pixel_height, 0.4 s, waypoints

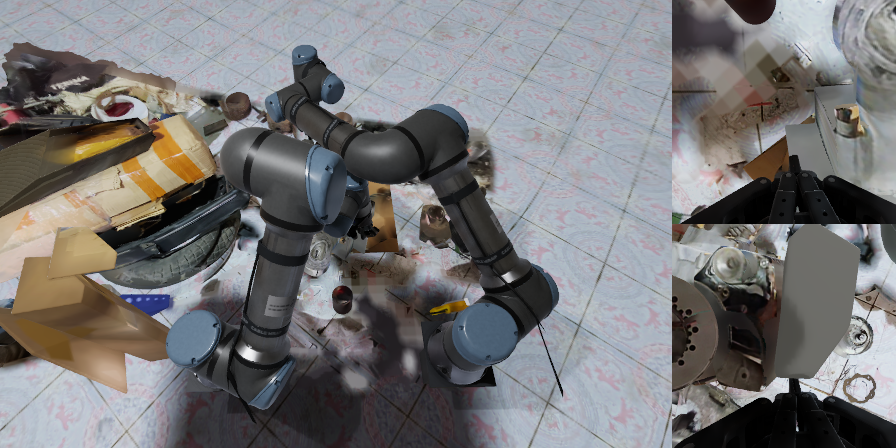R -110 926 914, -2 100 -8, -97 -1 24, 0. L 77 1085 598, 13 99 -3, -78 13 61, 0. Camera 1206, -2 86 51, 100 2 0

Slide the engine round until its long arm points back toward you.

R308140277499500500501 L364234125500499500500
